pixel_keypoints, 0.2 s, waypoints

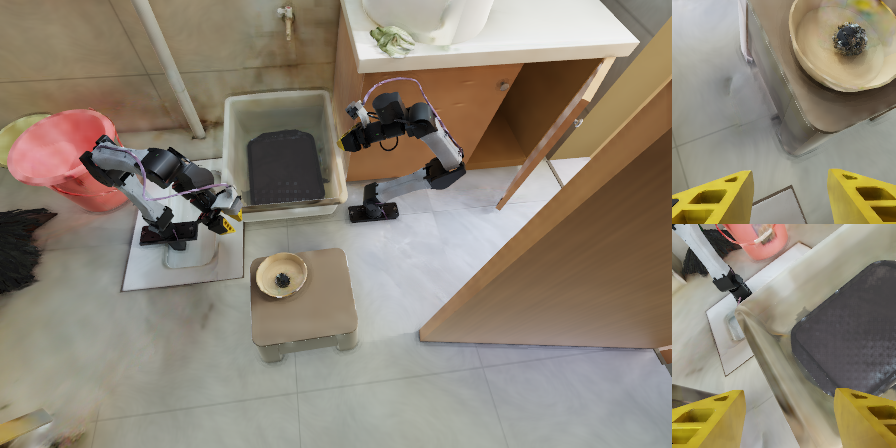R 22 -258 1036, -88 12 46, 33 -55 77, 46. L -292 0 967, 60 60 53, -25 77 -59, 39. Camera 1164, 2 -50 -86

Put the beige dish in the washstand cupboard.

R531363499494391494497379488 L359456506387511508398484510
